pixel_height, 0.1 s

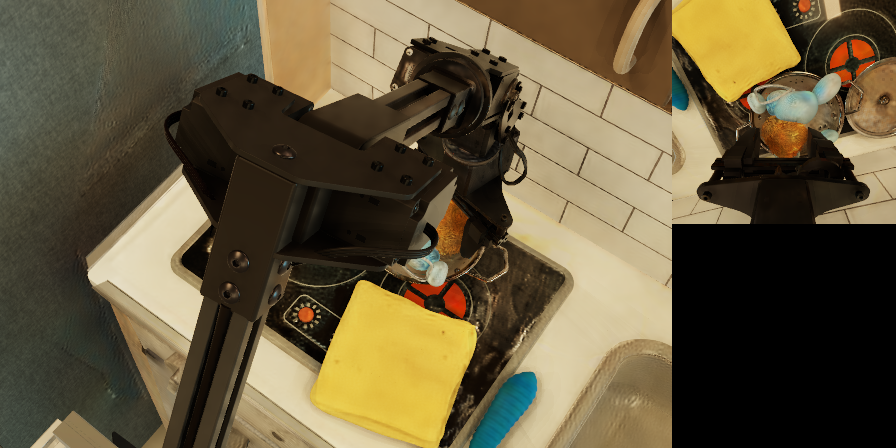R 91 633 386, -1 100 -1, -59 0 81, 50. Camera 690, 0 86 51, 100 0 0

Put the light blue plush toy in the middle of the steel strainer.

R454214060500500500501
